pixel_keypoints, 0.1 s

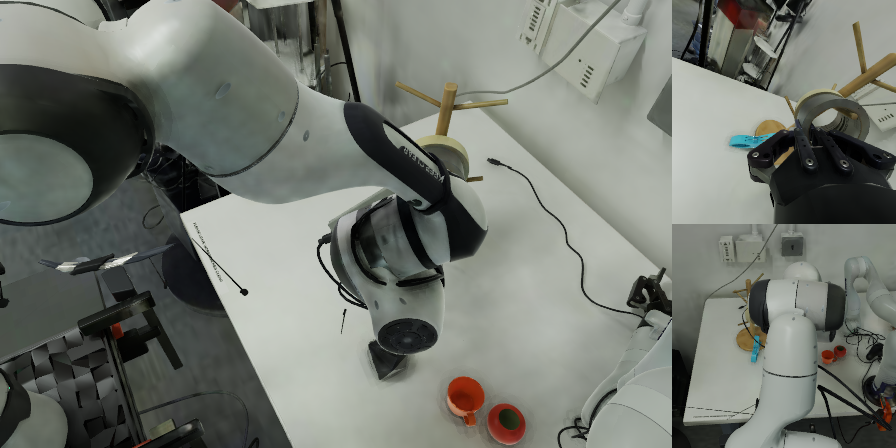R 127 -47 901, 13 -52 84, 78 -47 -41, 14. Camera 865, 0 -62 -78

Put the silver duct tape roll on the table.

R572518468568463469578455475
